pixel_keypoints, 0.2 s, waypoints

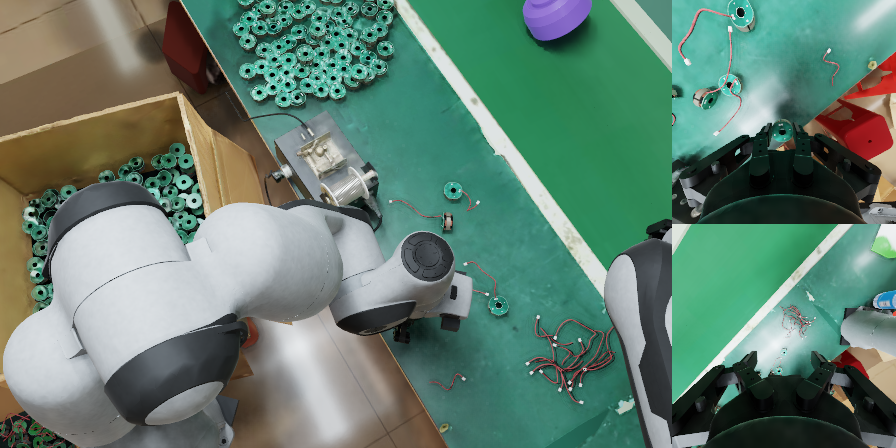R 417 88 903, -1 31 95, -25 92 -30, 85. L 118 157 1143, 0 36 93, -19 92 -35, 32. Camera 1192, 0 -32 -95

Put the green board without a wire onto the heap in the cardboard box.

L541560460535596471538579461
